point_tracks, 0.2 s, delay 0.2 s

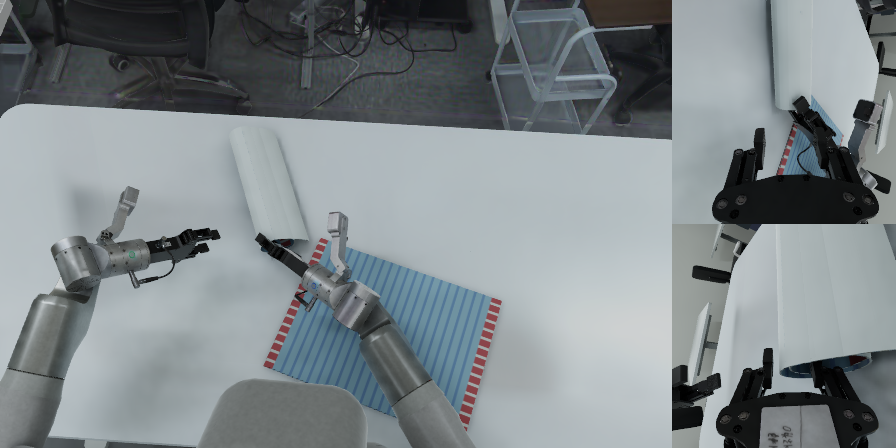R -140 38 1262, -69 -46 56, 48 29 83, 33. L -255 35 1190, 69 -14 71, 56 -52 -64, 44. Camera 1176, 1 -48 -88
0: (306.9, 271.5, 1.195)
1: (260.9, 239.1, 1.240)
2: (275.5, 245.8, 1.284)
10: (150.5, 252.4, 1.104)
11: (213.0, 233.6, 1.170)
12: (199.1, 250.0, 1.211)

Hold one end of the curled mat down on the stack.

0: (304.0, 267.8, 1.196)
1: (262.2, 237.8, 1.253)
2: (267.6, 240.4, 1.270)
10: (150.4, 252.3, 1.104)
11: (213.1, 233.4, 1.169)
12: (198.9, 250.0, 1.211)
